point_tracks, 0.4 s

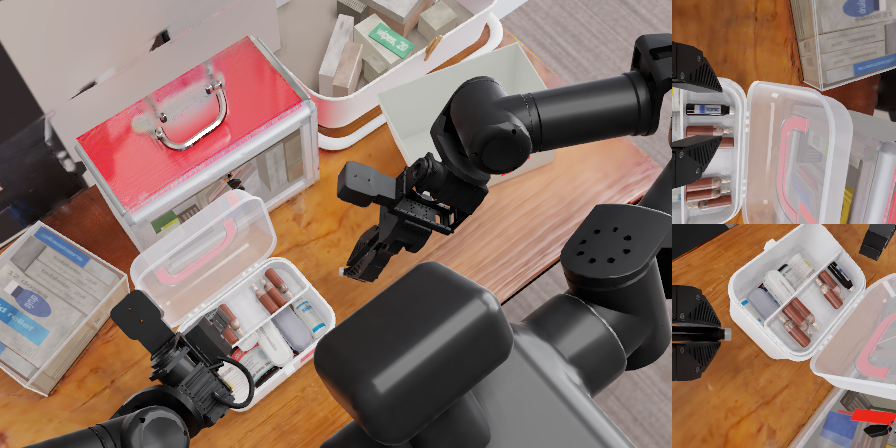R 33 67 1240, -43 51 74, 6 -80 59, 15. L -199 158 1166, -14 -3 99, 75 -65 8, 44. Camera 1305, 0 -41 -91
0: (396.2, 228.0, 1.151)
1: (357.3, 277.7, 1.230)
2: (358.3, 258.5, 1.251)
10: (194.4, 349.3, 1.047)
11: (214.3, 319.2, 1.169)
12: (180.4, 348.7, 1.163)

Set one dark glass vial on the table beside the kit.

0: (394.3, 236.2, 1.186)
1: (357.9, 281.9, 1.267)
2: (357.9, 271.2, 1.279)
10: (197.1, 349.3, 1.069)
11: (213.9, 322.1, 1.190)
12: (185.9, 346.1, 1.186)
